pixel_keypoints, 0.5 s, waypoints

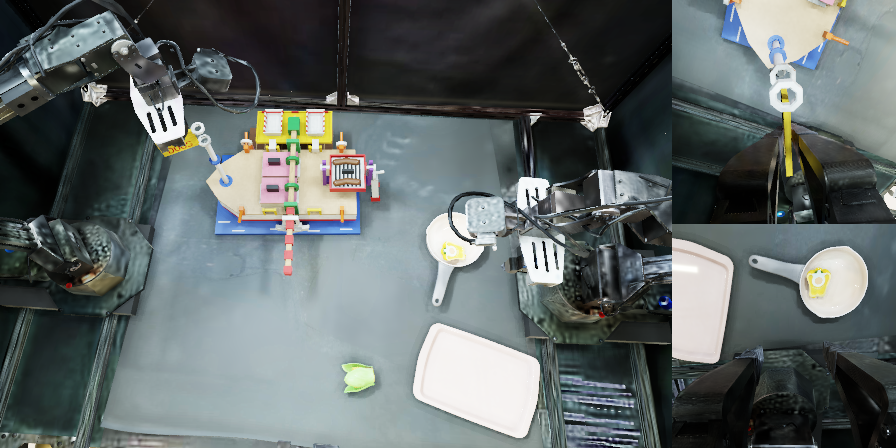R 267 41 697, -17 33 93, 5 -94 34, 47. L -263 -142 728, 2 36 93, 39 86 -34, 4. Camera 899, 0 -35 -94

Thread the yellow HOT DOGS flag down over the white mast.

R715501500669571499666507501 L314310515345383514342370511
